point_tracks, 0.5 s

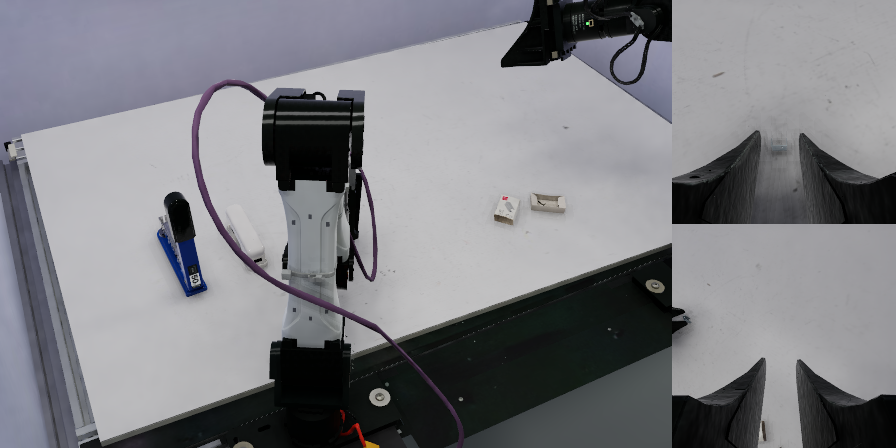R 274 -263 1097, -84 -1 54, 51 -35 78, 25. L -5 -24 1101, 6 -44 90, 100 5 -4, 29. Camera 755, 0 -74 -67
0: (591.6, 45.2, 1.032)
1: (507.1, 57.7, 1.080)
2: (516.4, 52.9, 1.115)
10: (327.5, 244.4, 0.994)
11: (348.6, 209.3, 1.100)
12: (317.0, 207.9, 1.102)

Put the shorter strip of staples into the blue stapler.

0: (591.7, 45.3, 1.032)
1: (507.2, 57.8, 1.080)
2: (516.5, 53.0, 1.116)
10: (326.6, 249.8, 0.995)
11: (346.3, 214.1, 1.102)
12: (317.8, 213.1, 1.104)
